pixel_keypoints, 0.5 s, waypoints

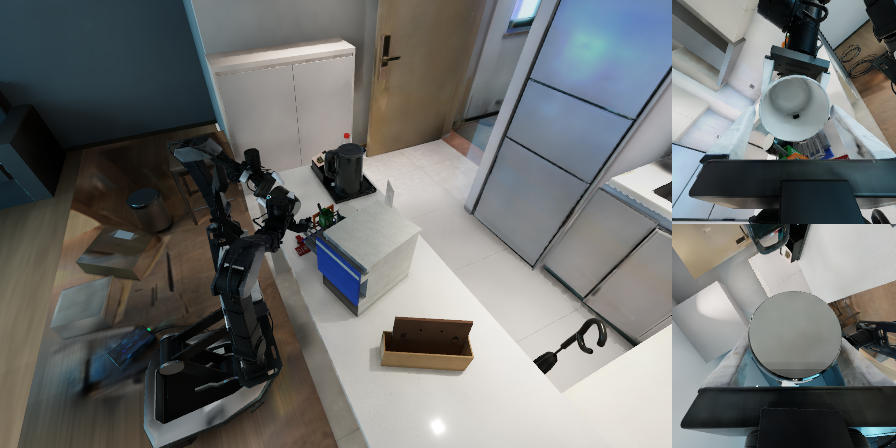R -180 -69 1139, 3 -49 87, -43 78 45, 93. L -226 -108 1160, 59 56 -58, -53 81 24, 101. Camera 1055, 0 -71 -70

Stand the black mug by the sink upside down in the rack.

R448493503459458511454484496 L423429532436460531442446553
